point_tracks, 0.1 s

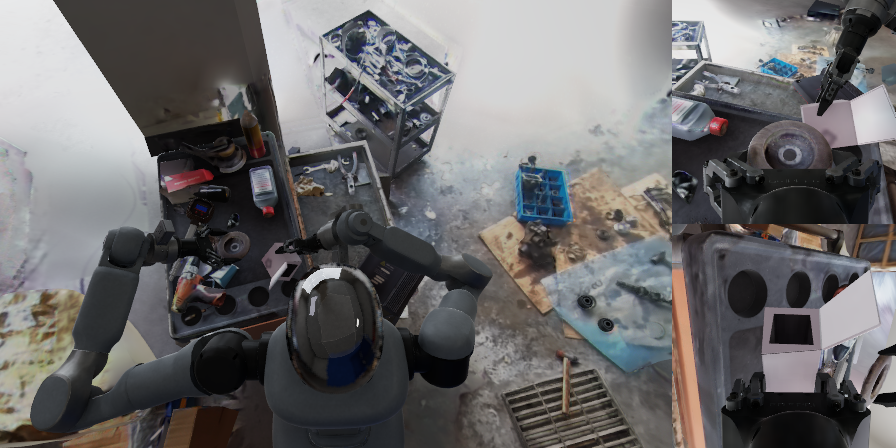R -160 90 1200, -73 28 62, -67 -12 -73, 54. L -298 65 1153, 72 1 70, 45 75 -48, 98. Camera 1198, -1 -46 -89
0: (311.0, 243.8, 1.125)
1: (293.1, 254.2, 1.227)
2: (274.6, 252.5, 1.173)
10: (196.1, 247.2, 1.069)
11: (242.0, 261.9, 1.124)
12: (228.9, 230.9, 1.181)

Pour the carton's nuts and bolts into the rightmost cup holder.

0: (309.6, 245.7, 1.123)
1: (289.8, 255.7, 1.219)
2: (275.0, 254.8, 1.176)
10: (196.1, 247.2, 1.069)
11: (241.2, 260.0, 1.128)
12: (229.6, 232.7, 1.178)
